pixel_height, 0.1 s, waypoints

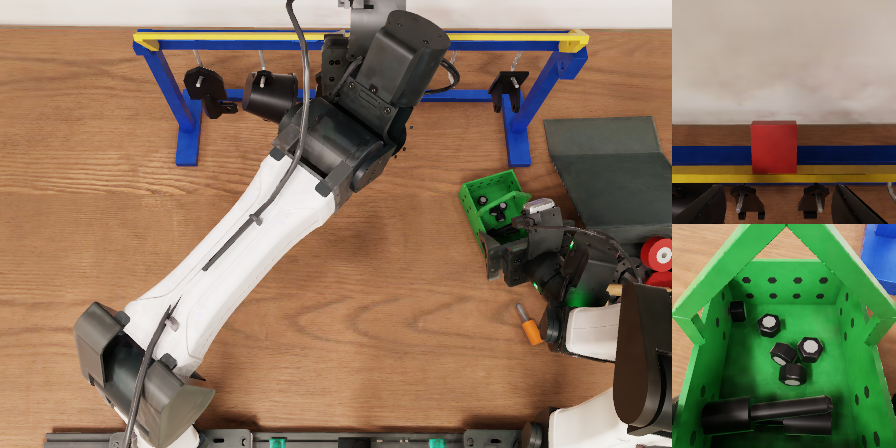R 288 859 297, -24 56 79, 95 -1 30, 95. L 38 540 419, 0 43 90, 100 0 0, 50. Camera 898, 0 94 34, 100 0 0

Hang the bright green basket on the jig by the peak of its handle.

R510233032498500501501 L366037364501500500501
